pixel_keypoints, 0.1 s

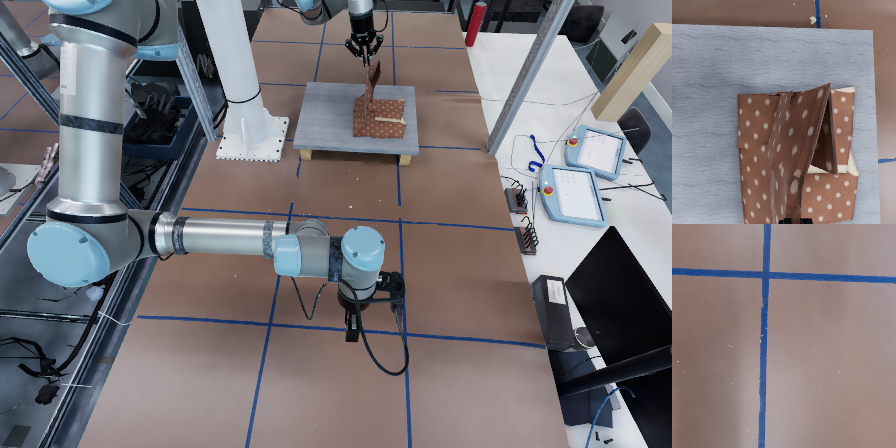R 34 228 829, -5 62 78, -4 78 -62, 87. L 109 -572 1211, 18 58 79, 98 -1 -22, 11. Camera 1002, 0 -57 -82

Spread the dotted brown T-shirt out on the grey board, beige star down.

L517207503526259503520260501
